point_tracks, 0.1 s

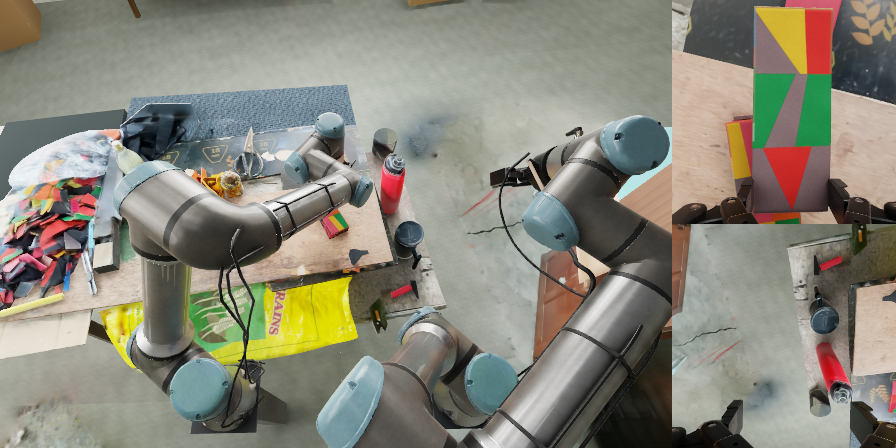R 383 -87 769, -1 5 100, -100 0 -1, 87. L -16 -94 1173, 0 51 86, 92 -34 20, 63. Camera 1046, 0 -50 -86
0: (548.7, 172.7, 0.649)
1: (539.9, 183.5, 0.770)
2: (489.9, 183.2, 0.769)
10: (330.7, 171.9, 1.069)
11: (342.8, 191.1, 1.181)
12: (319.3, 199.3, 1.164)

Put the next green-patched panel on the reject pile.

10: (321.4, 145.9, 1.135)
11: (329.6, 168.7, 1.242)
12: (315.6, 171.4, 1.236)
